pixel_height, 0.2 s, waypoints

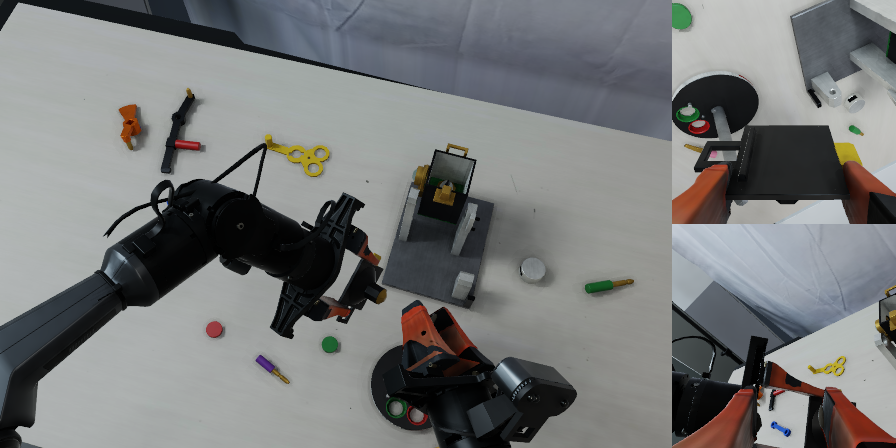R 89 593 177, -24 19 95, 71 70 4, 35. L 18 698 255, 56 83 4, 48 -36 80, 58. Camera 895, 0 91 42, 100 0 0

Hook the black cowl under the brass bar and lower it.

R432321299501501499499 L363280232485488482459
